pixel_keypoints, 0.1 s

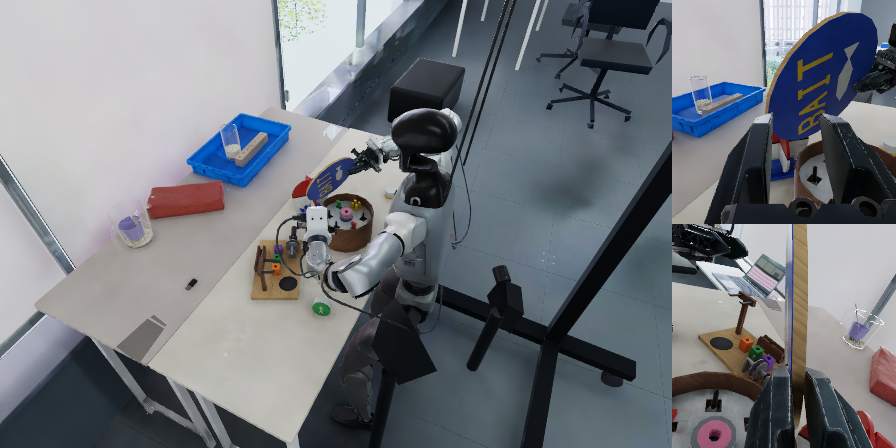R 35 -152 1230, -78 49 -39, -61 -74 29, 6. L -50 -47 1085, -7 -78 62, 100 -4 6, 25. Camera 966, 1 -71 -70

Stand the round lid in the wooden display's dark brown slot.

R539393499512421497507416496 L485530501493472501472474501
